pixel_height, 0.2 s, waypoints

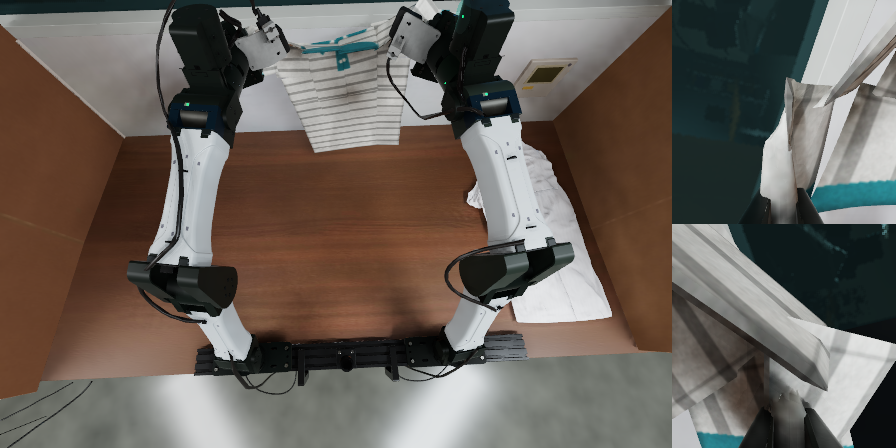R 173 344 540, -13 18 97, 33 -92 21, 13. L -183 346 526, 0 18 98, 33 93 -17, 11. Camera 804, 0 93 37, 100 1 0

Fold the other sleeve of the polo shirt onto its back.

R426028457501502498487 L243036457501501498489
